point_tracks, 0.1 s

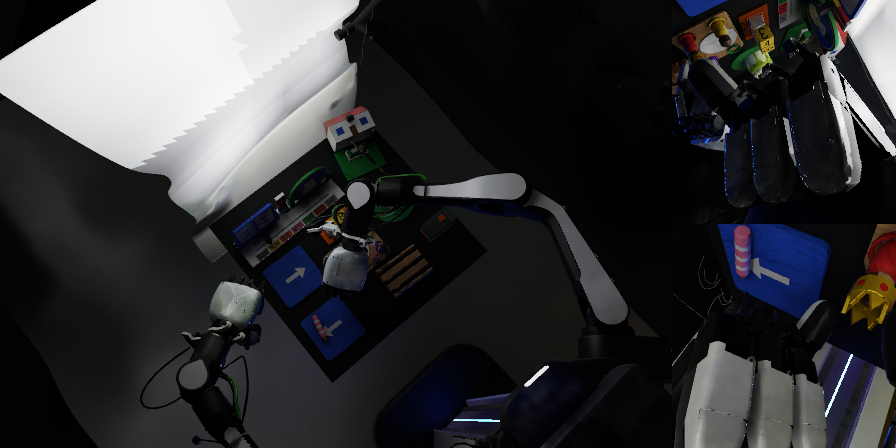R 29 117 1346, 39 39 84, 35 -90 25, 28, tips 40 98 67, 43 44 73, 23 74 5, 38 72 -9, 49 71 -26. L -166 201 1226, 62 30 73, 15 -95 27, 17, tips 34 -95 73, 35 -49 74, 17 -76 7, 31 -76 -4, 42 -79 -24. Camera 1392, 0 -28 -96
0: (327.5, 257.1, 1.246)
1: (344.8, 284.2, 1.340)
2: (352.0, 265.0, 1.352)
3: (0.040, 0.098, 0.067)
4: (0.043, 0.044, 0.073)
5: (0.023, 0.074, 0.005)
6: (0.038, 0.072, -0.009)
7: (0.049, 0.071, -0.026)
10: (213.5, 307.8, 1.139)
11: (259.0, 310.3, 1.231)
12: (255.7, 327.9, 1.221)
13: (0.034, -0.095, 0.073)
14: (0.035, -0.049, 0.074)
15: (0.017, -0.076, 0.007)
16: (0.031, -0.076, -0.004)
17: (0.042, -0.079, -0.024)

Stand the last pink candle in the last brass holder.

0: (328.6, 255.2, 1.216)
1: (342.8, 282.6, 1.313)
2: (350.3, 263.6, 1.326)
4: (0.043, 0.045, 0.073)
10: (213.7, 307.7, 1.139)
11: (259.3, 309.4, 1.231)
12: (255.7, 328.9, 1.220)
13: (0.034, -0.094, 0.073)
14: (0.035, -0.050, 0.074)
